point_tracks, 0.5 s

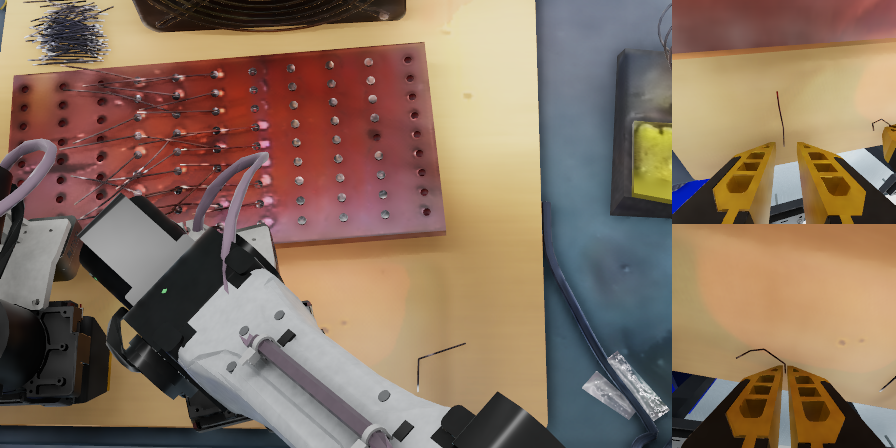R -49 115 853, 8 29 95, 97 -24 -1, 3. L -192 107 861, 29 29 91, 96 -7 -28, 20. Camera 864, -8 -29 -95
0: (241.9, 351.8, 0.739)
1: (253.2, 386.9, 0.853)
2: (283.9, 379.3, 0.853)
10: (-20.2, 339.0, 0.752)
11: (97.4, 370.6, 0.856)
12: (48.2, 372.7, 0.867)

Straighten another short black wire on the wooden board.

0: (243.8, 350.1, 0.743)
1: (258.9, 386.2, 0.857)
2: (285.7, 379.7, 0.856)
10: (-35.8, 336.2, 0.738)
11: (95.5, 364.2, 0.839)
12: (42.6, 371.6, 0.852)
